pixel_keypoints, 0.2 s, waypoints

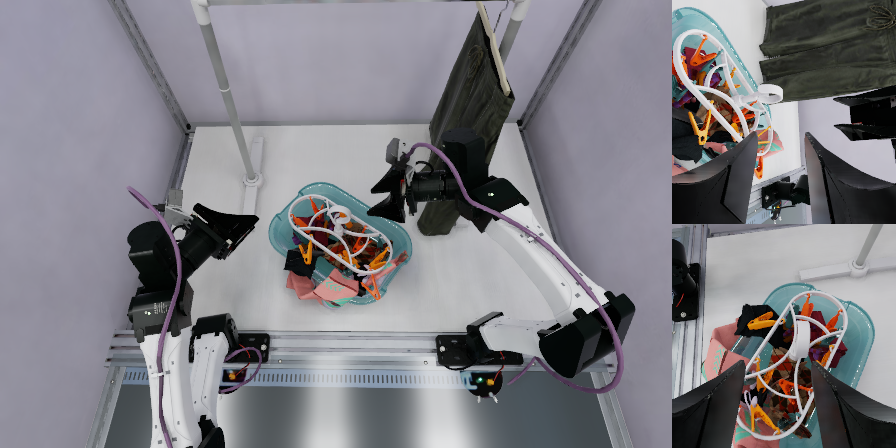R 77 -48 767, -94 3 34, 15 -86 50, 50. L -175 -2 752, 50 -64 59, 43 -40 -81, 37. Camera 962, -3 -49 -87

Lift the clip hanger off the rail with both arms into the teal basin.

R597460502535485502539447498 L372560500417491504411506497
